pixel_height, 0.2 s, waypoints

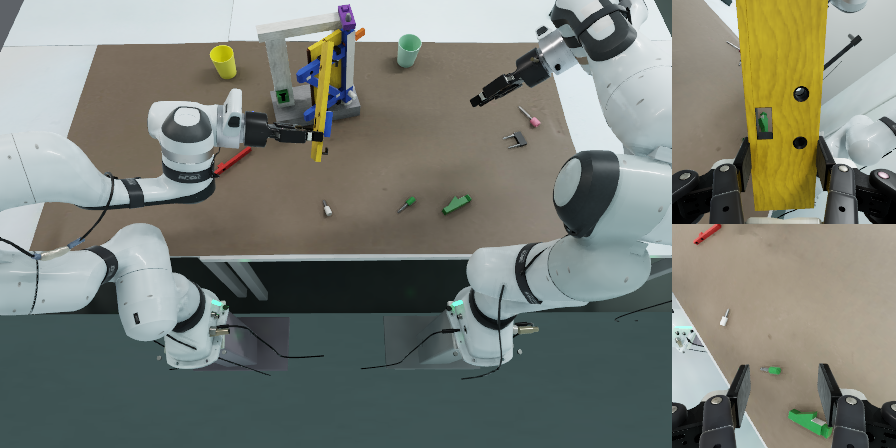R 359 781 676, -68 73 -7, 60 60 53, 52. L -45 741 544, 96 26 8, 24 -69 -68, 52. Camera 1034, 0 92 40, 100 0 0

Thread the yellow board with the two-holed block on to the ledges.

R462103266505493516494 L317135293499499501460
